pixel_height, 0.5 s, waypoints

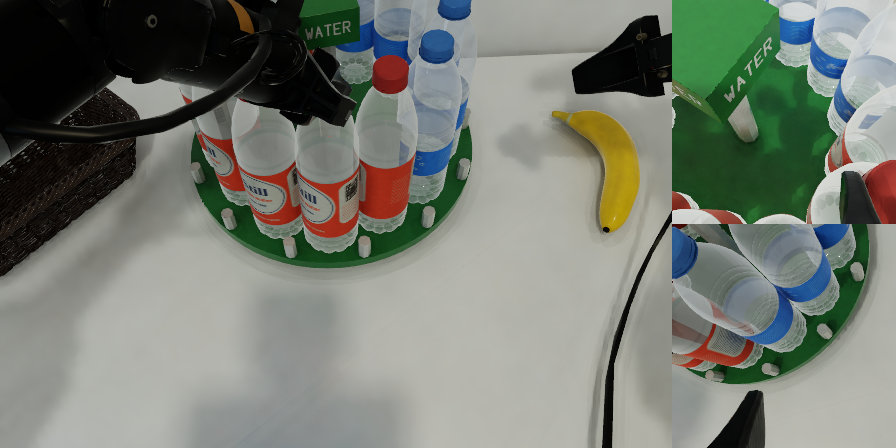R 231 336 359, -53 73 43, 83 34 44, 100. L -26 330 350, 46 74 49, 73 0 -68, 31. Camera 587, -3 84 54, 100 4 0

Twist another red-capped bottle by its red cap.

R626071251500500500500 L319050287511455494490
